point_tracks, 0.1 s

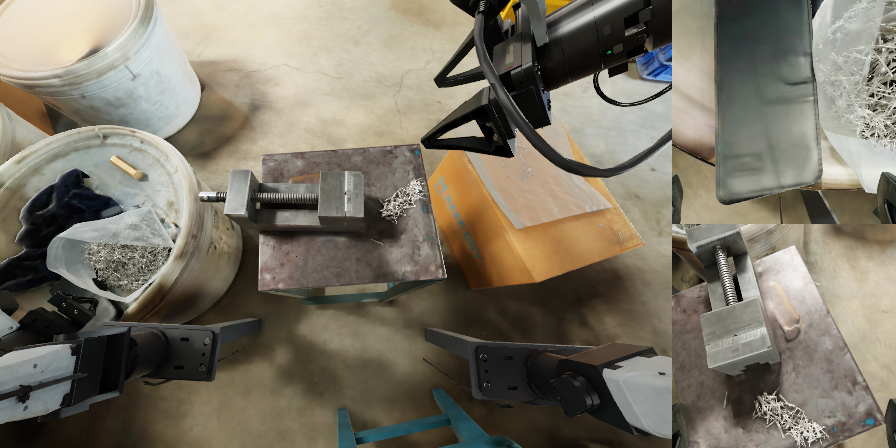R 118 -132 279, -66 11 74, 29 -88 39, 97. L -495 186 462, -29 -2 96, 63 -75 17, 98. Camera 445, -2 -30 -95
0: (595.0, 33.2, 0.190)
1: (434.5, 145.4, 0.257)
2: (447.6, 72.5, 0.302)
10: (4.0, 359.7, 0.347)
11: (93.7, 299.0, 0.472)
12: (41.5, 351.4, 0.451)

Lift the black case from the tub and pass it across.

0: (595.1, 32.8, 0.190)
1: (434.4, 145.7, 0.256)
2: (447.7, 72.0, 0.302)
10: (1.2, 359.4, 0.350)
11: (89.2, 300.5, 0.477)
12: (34.9, 354.3, 0.451)
